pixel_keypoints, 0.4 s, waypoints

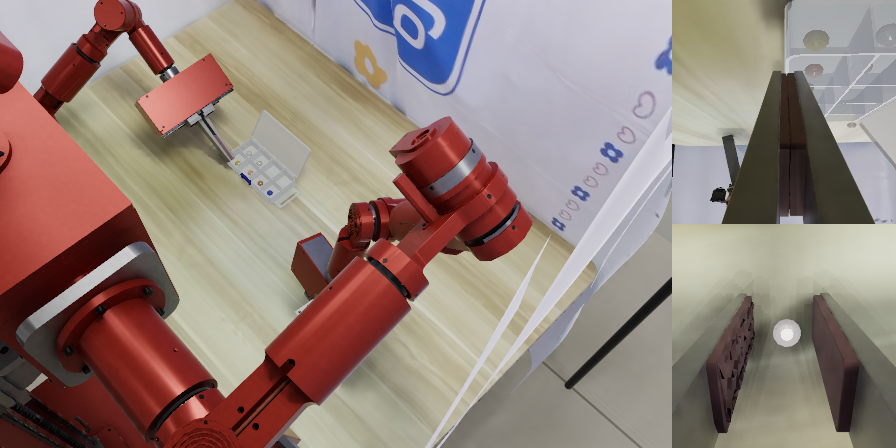R -29 179 1067, -20 60 77, -55 -72 42, 25. L -204 -130 1227, 56 80 23, 73 -60 33, 0. Camera 1024, 0 -51 -86

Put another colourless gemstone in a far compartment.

R497607502487673506478655498 L354317501395394503387402503
